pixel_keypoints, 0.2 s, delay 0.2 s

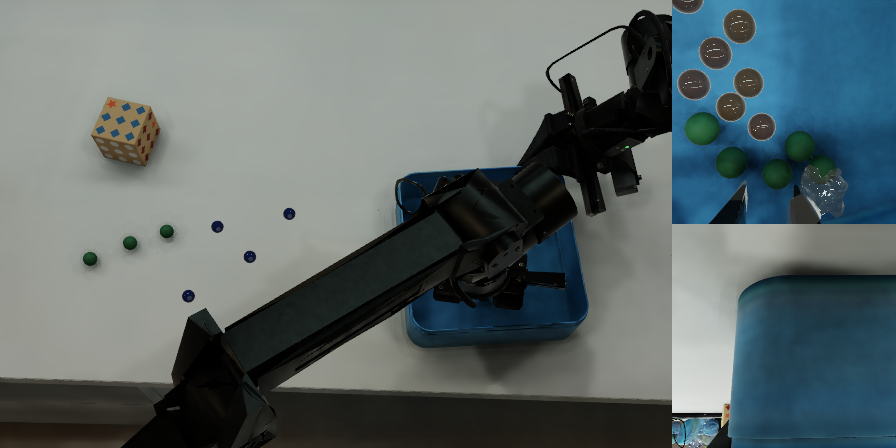R 217 -64 916, -64 35 68, 5 91 -41, 3. L 160 73 879, 17 30 94, 97 11 -22, 22. Camera 872, -2 -40 -91

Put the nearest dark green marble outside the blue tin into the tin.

R778350500685406499688427501 L598507447619563454584556453
